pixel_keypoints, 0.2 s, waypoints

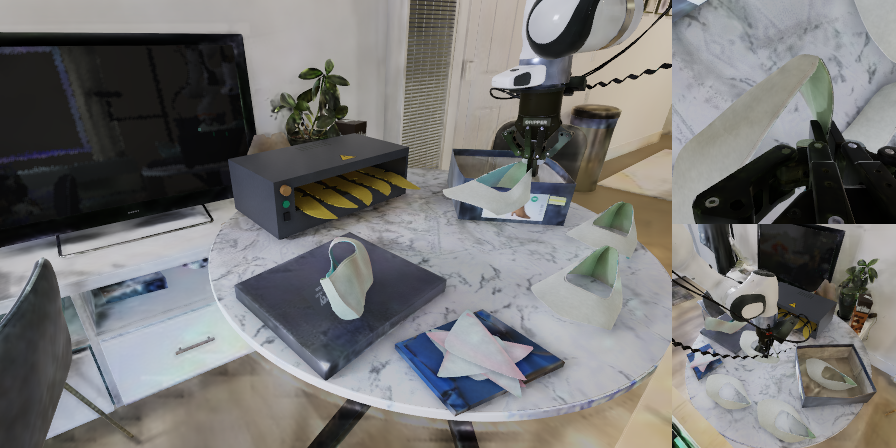R 414 -114 764, 11 91 40, 75 19 -64, 7. Camera 445, -2 -89 -45

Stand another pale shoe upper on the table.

R704366498690450495701451505
